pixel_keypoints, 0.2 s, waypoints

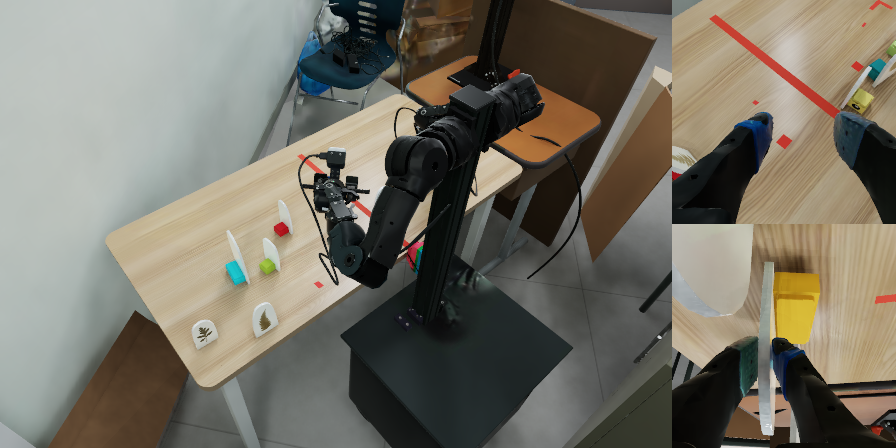R 319 -191 1500, 32 51 80, -48 -64 60, 6. L 7 -108 1228, 11 -29 95, 99 9 -9, 39. Camera 1048, 0 -68 -74

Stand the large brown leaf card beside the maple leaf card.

R595373500602413502599408498 L497453500516439500491436500
